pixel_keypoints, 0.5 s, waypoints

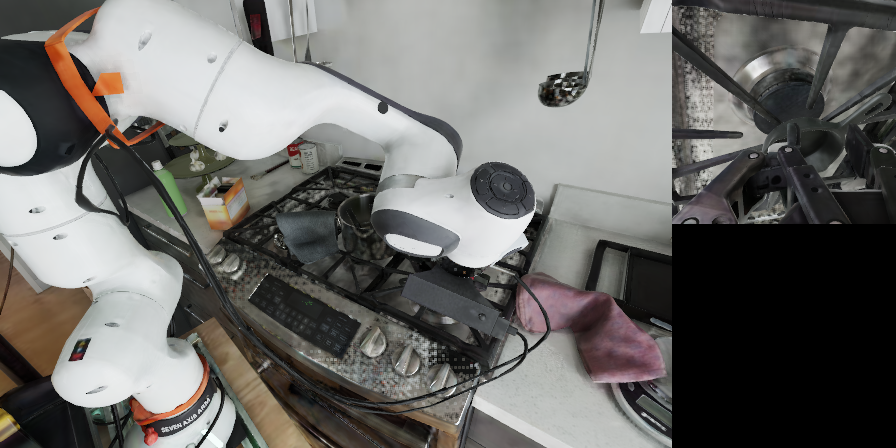R 204 114 649, 9 43 90, -89 -36 26, 38. Camera 583, -10 -82 -56

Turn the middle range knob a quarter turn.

R506609430541665391512642427
